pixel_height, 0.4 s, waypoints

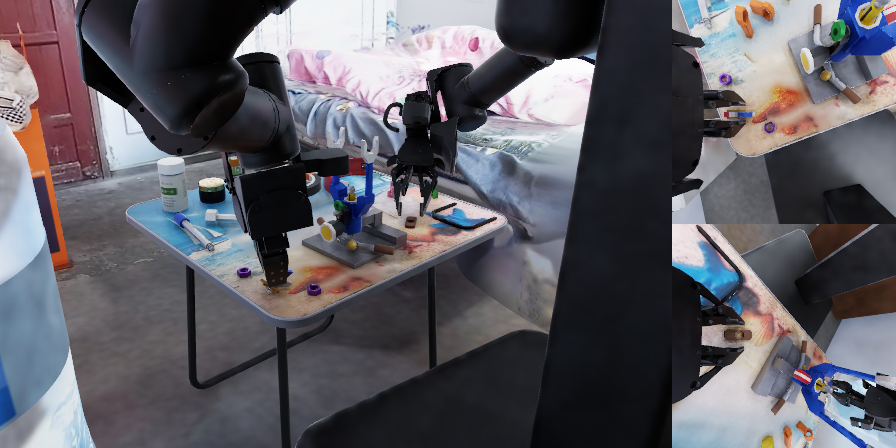R 144 435 1061, -14 74 -65, -98 0 21, 33. L -94 428 794, 9 99 4, 35 1 -94, 24. Camera 461, 0 40 92, 100 0 0

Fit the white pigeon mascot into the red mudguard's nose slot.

R411212021499500499501 L276276025500499499501
